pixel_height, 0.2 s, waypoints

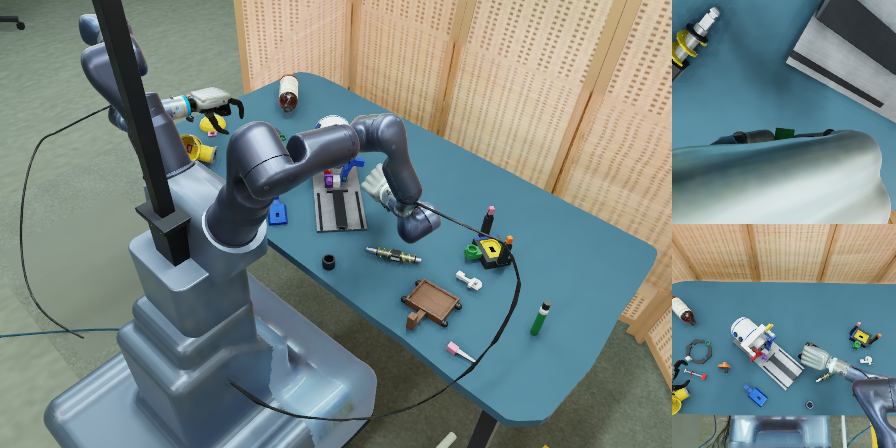R 142 914 1041, 18 96 23, -57 -9 82, 17, tips -9 94 114, -27 110 146, -30 77 98, -43 78 81, -58 81 72. L -282 866 1321, 58 82 -5, 57 -35 75, 58, tips -2 83 129, 14 128 150, 17 78 90, 32 83 76, 51 85 69. Camera 994, 1 69 72, 100 -1 0

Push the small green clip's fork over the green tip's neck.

R388195095499515511483i500500500r500500500 L234124129500500500502t500501498i500499500
